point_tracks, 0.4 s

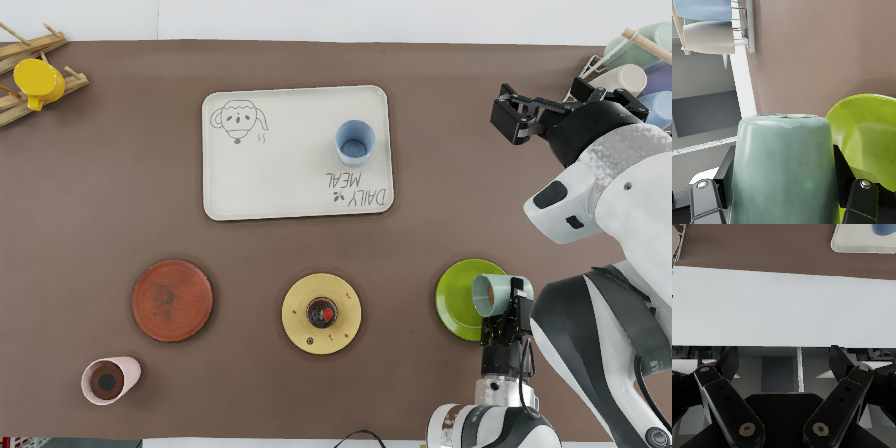R 248 -167 531, -8 -65 76, -100 9 -3, 87. L 308 115 784, 20 -87 46, -16 43 89, 68. Camera 862, 1 -12 -99
0: (589.6, 136.1, 0.441)
1: (580.8, 84.1, 0.533)
2: (495.4, 90.8, 0.530)
10: (505.2, 354.2, 0.729)
11: (495.0, 294.5, 0.823)
12: (519.9, 279.8, 0.745)

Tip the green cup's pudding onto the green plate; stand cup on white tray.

0: (589.7, 136.2, 0.441)
1: (581.1, 84.3, 0.533)
2: (495.2, 91.0, 0.530)
10: (502.1, 352.9, 0.741)
11: (508.6, 290.9, 0.807)
12: (502.6, 281.6, 0.773)
